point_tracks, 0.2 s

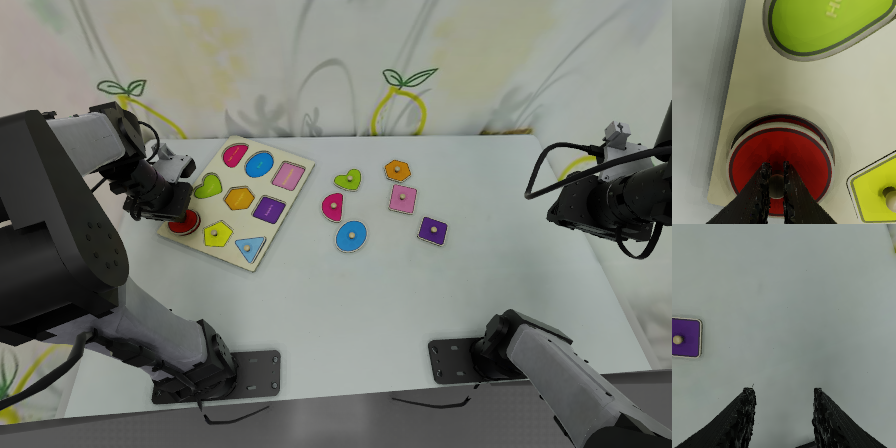R 348 -11 468, 8 13 99, 95 30 -12, 33. L -314 -15 617, -2 38 93, 99 11 -2, 10. Camera 578, 4 -47 -88
0: (633.5, 200.3, 0.350)
1: (546.6, 211.8, 0.471)
2: (582.8, 222.1, 0.465)
10: (147.2, 187.3, 0.506)
11: (187.0, 217.2, 0.616)
12: (172.4, 215.6, 0.617)

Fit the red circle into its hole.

0: (633.5, 200.2, 0.350)
1: (546.2, 211.6, 0.471)
2: (583.1, 222.1, 0.465)
10: (149.2, 186.9, 0.510)
11: (186.0, 216.5, 0.621)
12: (176.3, 215.4, 0.621)
